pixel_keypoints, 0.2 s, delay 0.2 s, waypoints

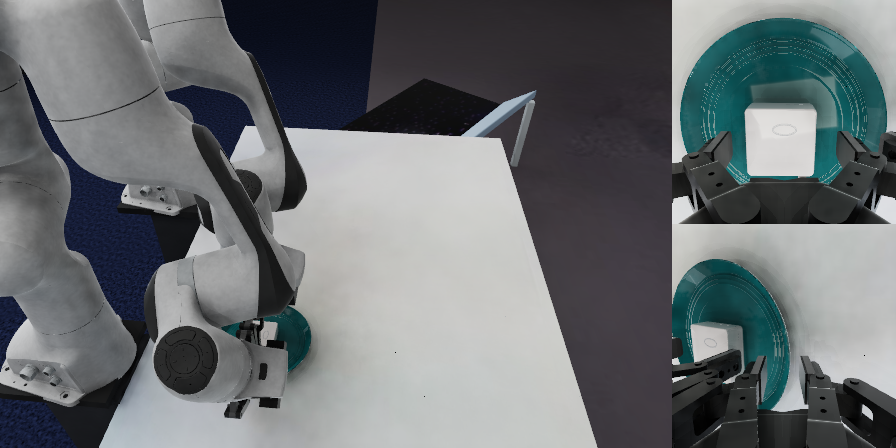R -147 256 846, 4 34 94, -8 94 -33, 26. L -139 195 922, 0 76 65, -8 65 -75, 80. Camera 792, 0 -76 -65

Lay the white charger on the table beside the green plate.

R397719501416703501412749499 L417601519421684535426647499
